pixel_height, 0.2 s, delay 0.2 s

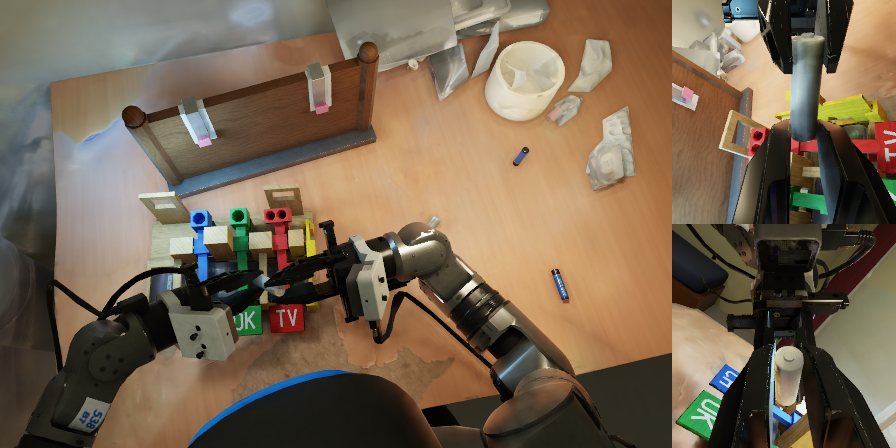R -64 535 120, -95 -8 -31, -20 -61 76, 13. L -92 562 135, 78 38 49, 18 61 -77, 13. Camera 687, 0 94 34, 100 0 0

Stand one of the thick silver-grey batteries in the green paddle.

R279287150499502499487 L254282125500500500512
